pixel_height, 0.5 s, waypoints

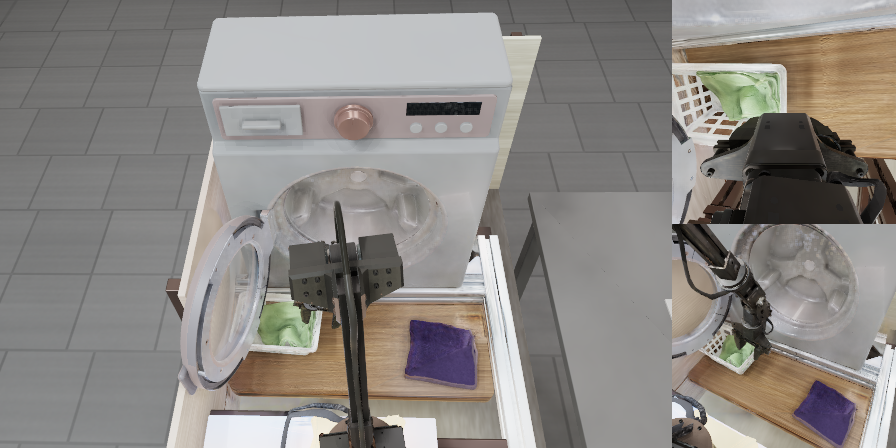R -55 836 446, -20 98 2, 97 20 -12, 39. Camera 927, -3 80 60, 100 4 0

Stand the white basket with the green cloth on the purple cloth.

R318328058501499500499
